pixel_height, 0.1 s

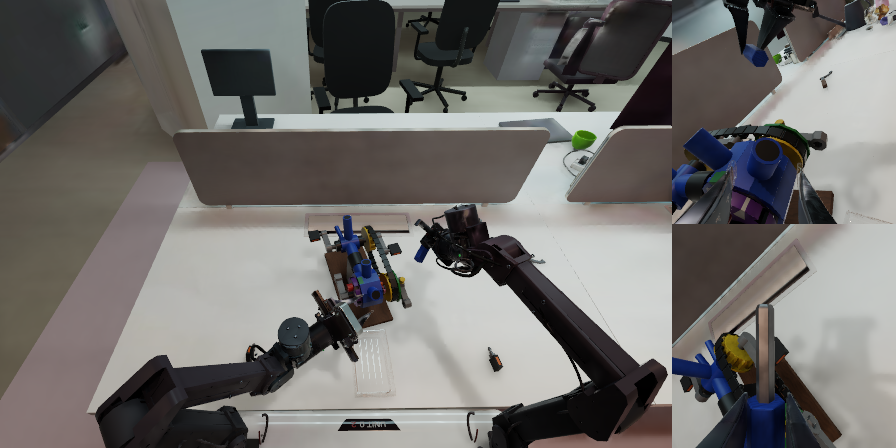R 232 625 508, -17 70 70, 75 54 -37, 23. L 65 686 368, 80 5 60, 53 43 -73, 38. Camera 890, 0 74 67, 100 0 0

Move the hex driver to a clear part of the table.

R433246278511507513477 L369306211488496490501
